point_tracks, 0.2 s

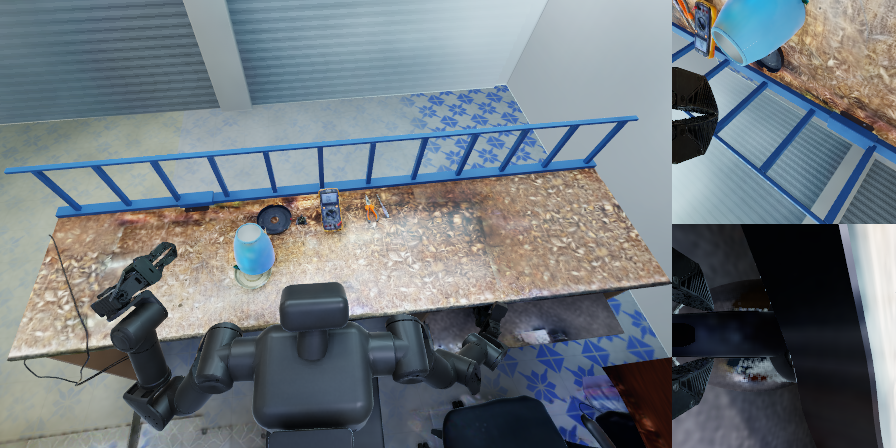R 661 348 1504, 33 -35 88, 92 35 -20, 46. L -509 70 1061, 19 -49 85, -55 -77 -32, 0. Camera 1292, 0 -52 -85
0: (487.1, 318.8, 1.398)
1: (478.0, 299.8, 1.510)
2: (492.9, 305.7, 1.497)
10: (147.2, 269.5, 0.959)
11: (170.6, 243.9, 1.057)
12: (175.1, 248.7, 1.064)

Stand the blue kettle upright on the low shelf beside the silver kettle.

0: (486.2, 319.6, 1.400)
1: (476.0, 300.4, 1.514)
2: (493.1, 307.1, 1.498)
10: (147.3, 269.5, 0.959)
11: (170.7, 243.9, 1.057)
12: (175.2, 248.7, 1.064)
